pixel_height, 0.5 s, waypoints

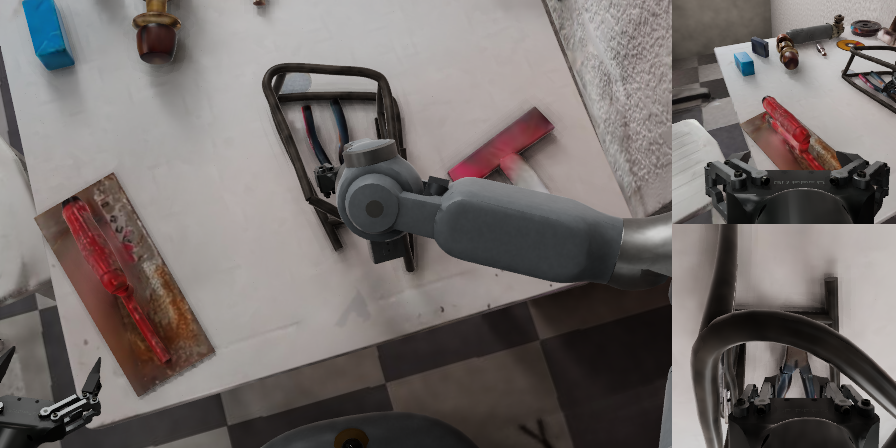R 5 1128 368, -16 90 41, -96 -5 -28, 42. L -329 993 95, 10 60 79, 99 -1 -13, 102. Camera 1151, 0 97 24, 100 0 0

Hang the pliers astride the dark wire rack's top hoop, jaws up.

R353143175504496569458
